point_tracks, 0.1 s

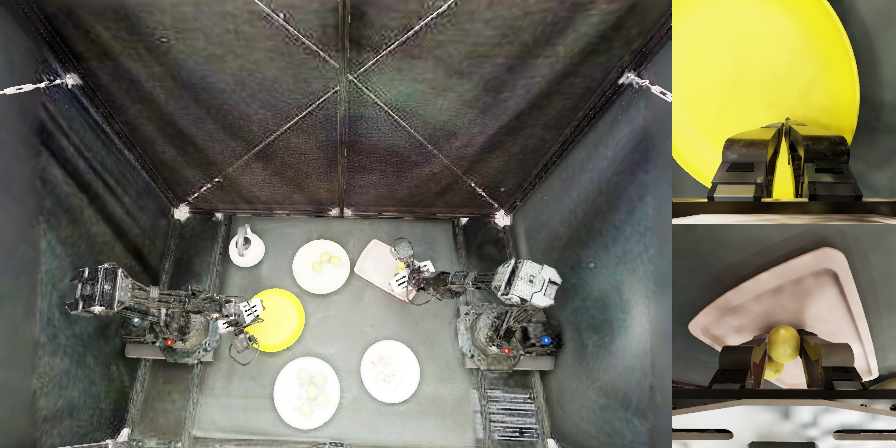R 225 174 1294, -20 3 98, -88 42 -19, 27. L -253 308 1230, 34 37 86, -86 50 12, 0. Camera 1252, 0 -45 -89
0: (416.5, 279.1, 1.177)
1: (408.0, 272.1, 1.299)
2: (396.3, 278.3, 1.290)
10: (236.5, 312.9, 1.126)
11: (255.0, 320.8, 1.231)
12: (260.2, 317.9, 1.229)

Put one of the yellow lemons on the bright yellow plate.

0: (417.6, 279.0, 1.169)
1: (405.5, 273.8, 1.288)
2: (400.5, 276.5, 1.284)
10: (234.8, 314.0, 1.130)
11: (252.1, 321.9, 1.236)
12: (257.4, 319.1, 1.234)
